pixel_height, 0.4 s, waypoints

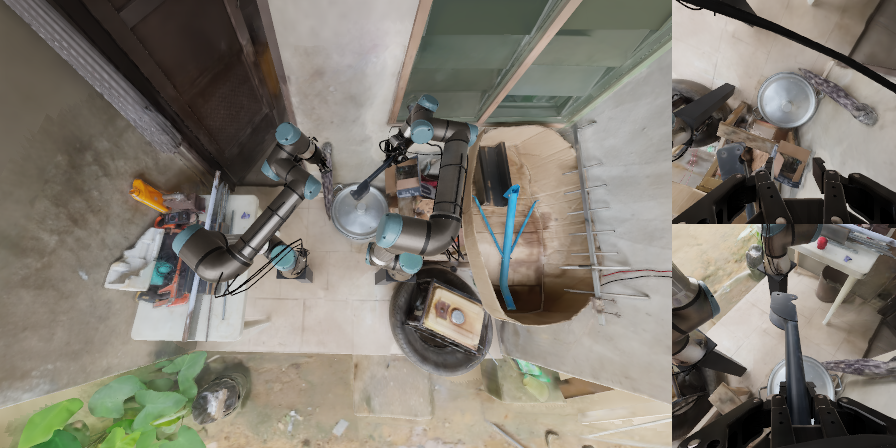R 233 977 628, -32 92 -22, -58 0 81, 25. L -54 935 591, 39 91 17, -39 0 92, 50. Camera 1351, -1 95 32, 100 1 0

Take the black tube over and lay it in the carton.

R426164396499475500475 L325166420500500500499
